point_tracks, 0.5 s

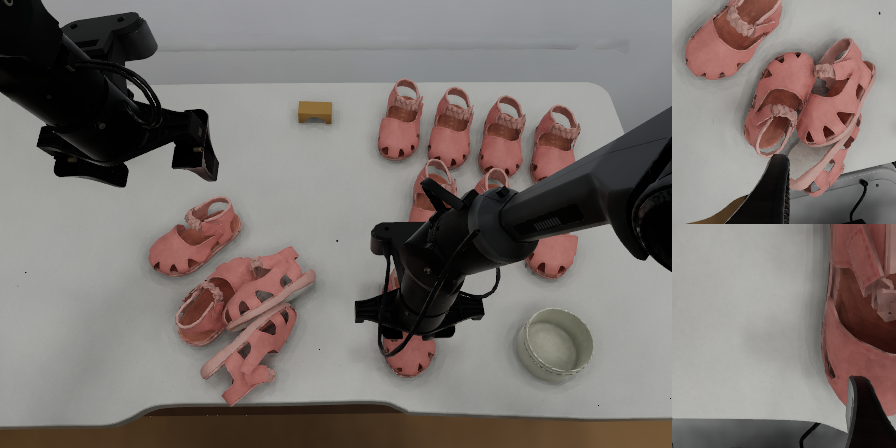R 93 133 664, -2 50 87, 100 -2 3, 32. L -168 -53 512, 23 34 91, 97 -4 -23, 92. Camera 712, 0 -52 -86
0: (425.5, 292.8, 0.560)
1: (389.2, 330.2, 0.663)
2: (430.4, 329.3, 0.664)
10: (79.2, 101.8, 0.403)
11: (216.1, 165.5, 0.499)
12: (112.5, 173.1, 0.526)

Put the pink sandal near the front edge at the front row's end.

0: (429.5, 277.3, 0.554)
1: (372.6, 299.4, 0.667)
2: (454.0, 299.4, 0.667)
10: (79.2, 101.8, 0.403)
11: (216.3, 165.6, 0.499)
12: (112.2, 173.1, 0.526)
